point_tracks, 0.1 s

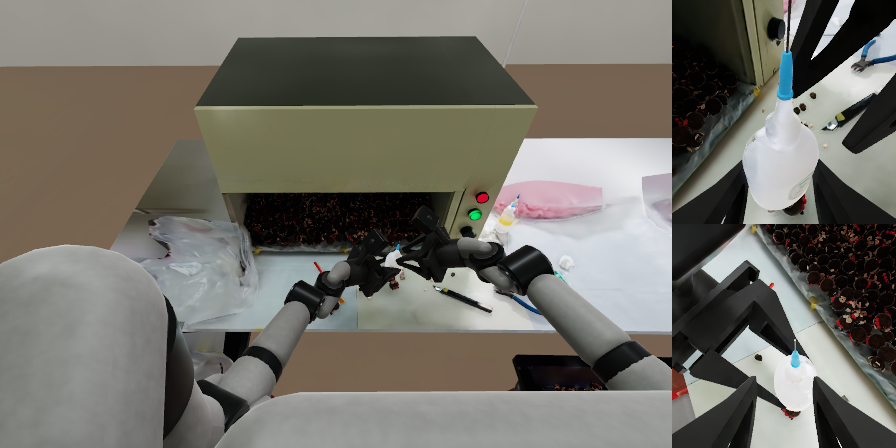R 150 70 726, -71 11 69, 49 -63 60, 35. L 129 96 774, 84 -8 53, 45 66 -61, 40. Base. Camera 717, -1 -69 -72
0: (457.4, 253.1, 0.643)
1: (399.7, 264.8, 0.709)
2: (408.9, 247.5, 0.742)
10: (349.0, 273.1, 0.710)
11: (398.4, 274.7, 0.756)
12: (384.4, 255.9, 0.793)
base: (0.000, 0.000, 0.000)

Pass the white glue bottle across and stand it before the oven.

0: (465.0, 255.2, 0.631)
1: (406.2, 266.3, 0.701)
2: (416.3, 249.3, 0.734)
10: (339.4, 274.6, 0.710)
11: (387.0, 271.5, 0.765)
12: (373.1, 255.5, 0.796)
base: (0.000, 0.000, -0.001)
